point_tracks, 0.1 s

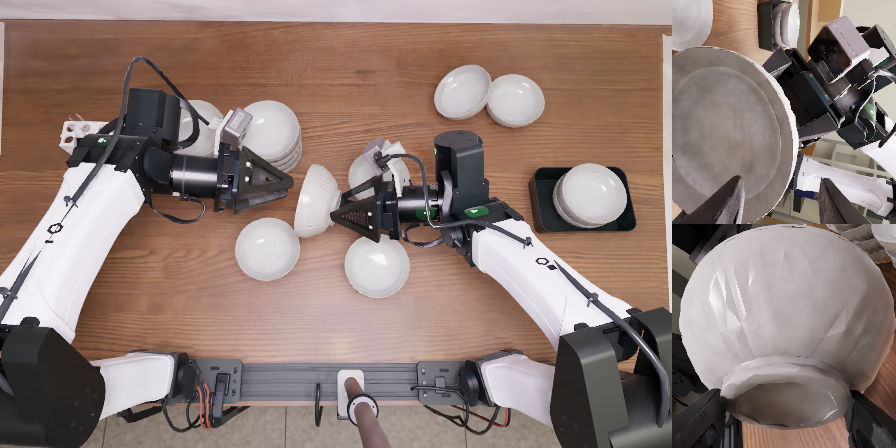R 9 -25 642, -97 4 25, 20 -49 85, 57. L -78 -53 589, 95 8 30, 31 -28 -91, 37. Camera 785, 1 -28 -96
0: (421.4, 203.6, 0.611)
1: (337.1, 219.6, 0.609)
2: (346.6, 196.9, 0.674)
10: (191.8, 176.8, 0.553)
11: (285.1, 178.9, 0.563)
12: (277.5, 193.6, 0.615)

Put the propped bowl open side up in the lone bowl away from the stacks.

0: (421.4, 203.6, 0.611)
1: (339.8, 213.2, 0.626)
2: (344.3, 202.3, 0.657)
10: (204.3, 176.2, 0.557)
11: (296.9, 176.6, 0.566)
12: (288.5, 191.6, 0.619)
